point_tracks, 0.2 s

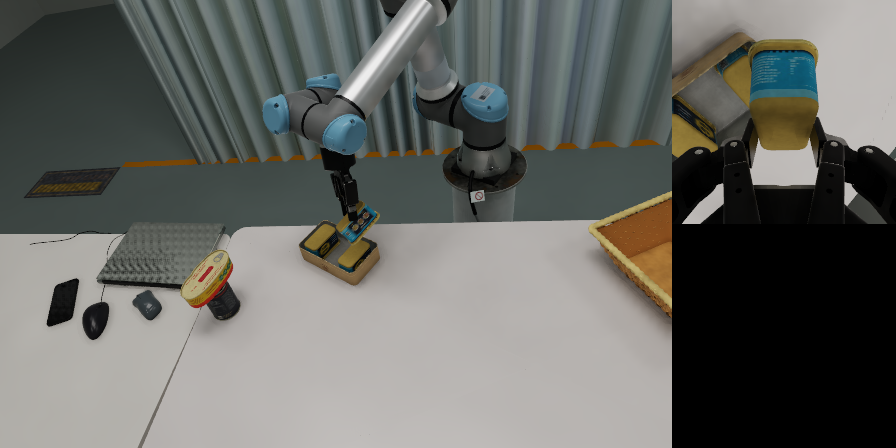R 33 -24 1138, 20 93 30, 24 25 -94, 46. Camera 954, -20 -69 -70
0: (340.0, 164.5, 1.102)
1: (346.4, 210.7, 1.169)
2: (353.9, 217.2, 1.107)

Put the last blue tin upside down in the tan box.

0: (332.0, 167.8, 1.105)
1: (332.7, 214.3, 1.164)
2: (338.6, 217.5, 1.144)
